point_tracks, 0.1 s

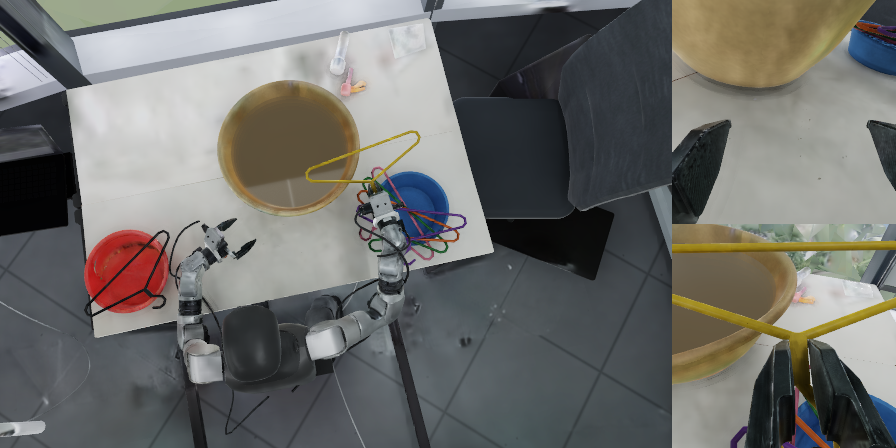R 97 -98 1298, -27 -84 47, 94 -34 -7, 11. L -263 20 1419, 73 -58 36, 68 64 -35, 86. Camera 1478, 0 -20 -98
0: (388.0, 225.3, 1.241)
1: (367.7, 188.4, 1.299)
2: (378.9, 184.4, 1.297)
10: (208.5, 256.6, 1.376)
11: (254.9, 243.4, 1.400)
12: (232.1, 219.3, 1.437)

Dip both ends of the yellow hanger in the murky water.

0: (375.3, 220.4, 1.246)
1: (357.0, 182.8, 1.300)
2: (364.2, 180.0, 1.298)
